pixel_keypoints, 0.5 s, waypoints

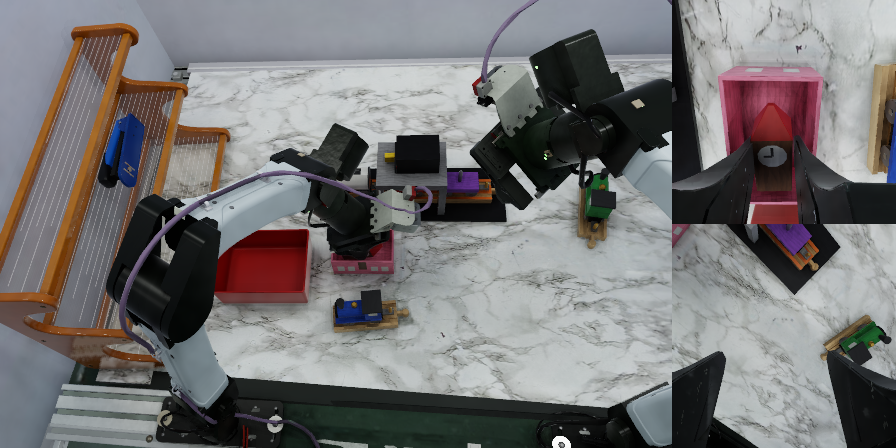R 260 -66 743, -19 2 98, 72 -67 16, 83. L 47 38 925, 59 42 69, -4 87 -50, 28. Camera 865, -12 -50 -86

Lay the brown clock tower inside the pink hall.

R740412500660468499711391500 L487494516528545523528530507
